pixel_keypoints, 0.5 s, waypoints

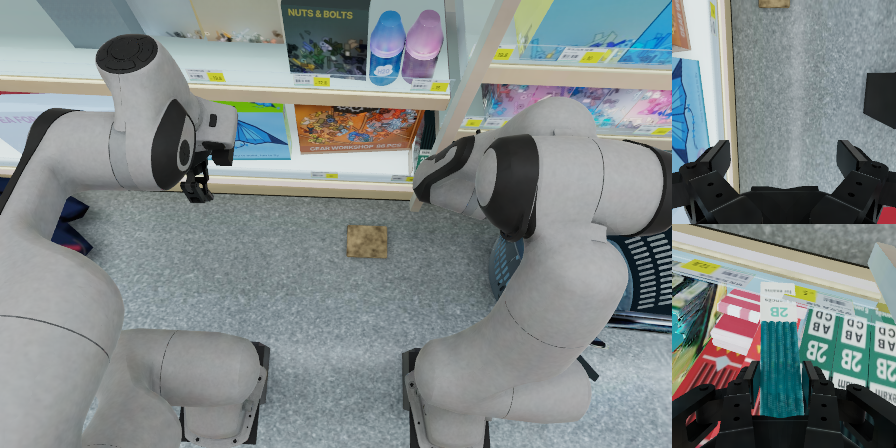R 342 -177 1123, 11 -13 99, -97 18 14, 34. L -233 -92 803, 1 32 95, -3 95 -31, 85. Camera 1114, 1 -34 -94

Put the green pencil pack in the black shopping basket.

R637406501637400498630406497
